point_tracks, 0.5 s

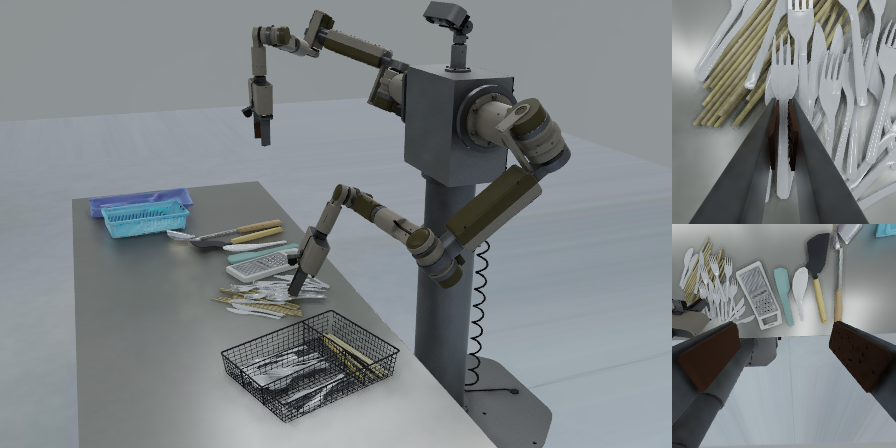R -220 -258 2156, 1 93 36, -31 -34 89, 84. L -115 180 1972, -42 87 25, -16 -34 93, 7. Camera 878, 0 -94 -34
0: (260.6, 97.6, 2.113)
1: (266.2, 141.7, 2.110)
2: (258.6, 133.7, 2.202)
10: (312.2, 252.1, 1.942)
11: (293.5, 287.8, 1.984)
12: (294.6, 292.0, 1.960)

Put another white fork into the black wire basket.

0: (260.5, 97.6, 2.113)
1: (266.2, 141.7, 2.110)
2: (258.6, 133.7, 2.202)
10: (312.3, 244.8, 1.935)
11: (293.6, 281.0, 1.977)
12: (294.5, 284.8, 1.954)
